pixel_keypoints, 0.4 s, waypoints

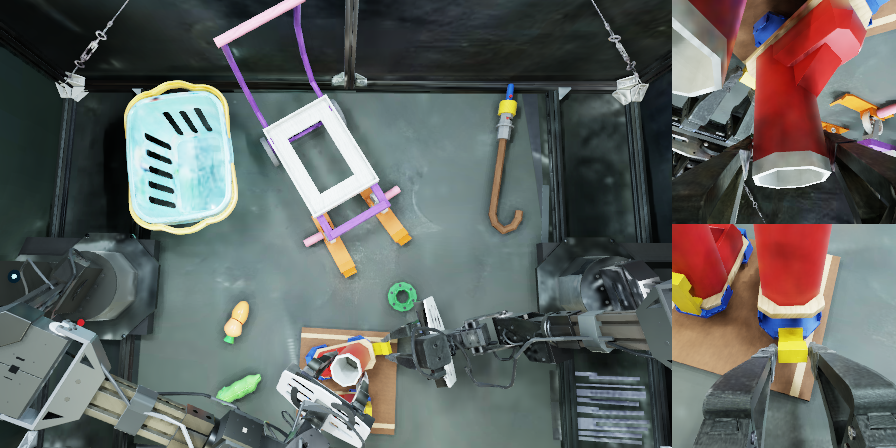R 99 231 791, -83 28 47, -25 -96 14, 22. L 19 239 700, 41 -28 87, -85 -48 24, 48. Camera 866, -1 -15 -99

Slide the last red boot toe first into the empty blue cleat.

R614669500553692502551676498 L480785524505707513517718528
